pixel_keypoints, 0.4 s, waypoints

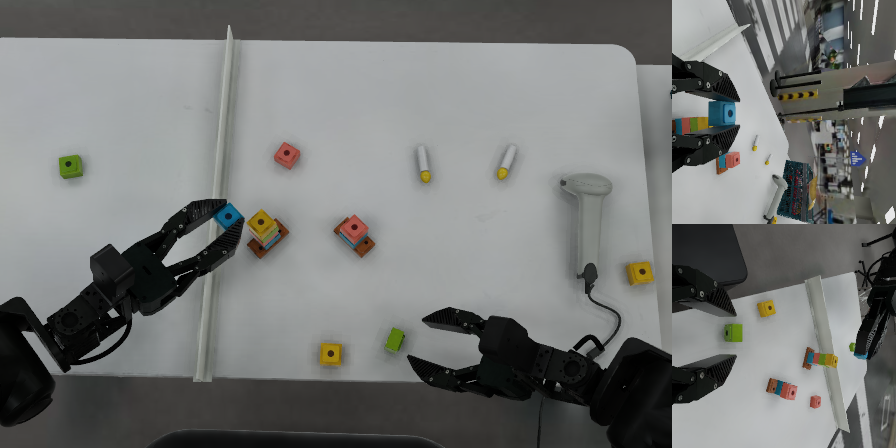R 124 169 1082, -70 -9 71, 39 -88 28, 52. L -151 -10 1059, 69 -58 43, 69 70 -17, 31. Camera 1155, 0 -31 -95

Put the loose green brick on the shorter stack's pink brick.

R659706501580712501597647500 L334562504410497499392469498
